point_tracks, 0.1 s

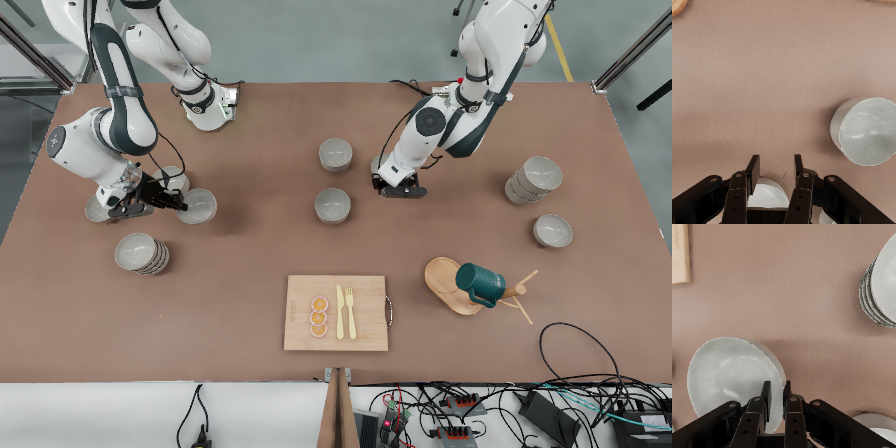R -486 -53 952, 31 35 88, -95 14 28, 16. L 167 -110 1001, -13 34 93, -99 -3 -13, 41. Camera 1047, 0 -35 -94
0: (148.7, 190.2, 0.846)
1: (186.1, 206.3, 0.947)
2: (176.9, 208.1, 0.957)
10: (398.3, 172.5, 0.889)
11: (377.7, 190.4, 0.997)
12: (395.5, 191.1, 1.005)

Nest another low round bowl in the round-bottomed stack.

0: (127.0, 198.4, 0.824)
1: (165.1, 213.3, 0.930)
2: (159.8, 214.2, 0.936)
10: (380.0, 176.6, 0.898)
11: (360.9, 193.8, 1.005)
12: (378.7, 194.6, 1.013)
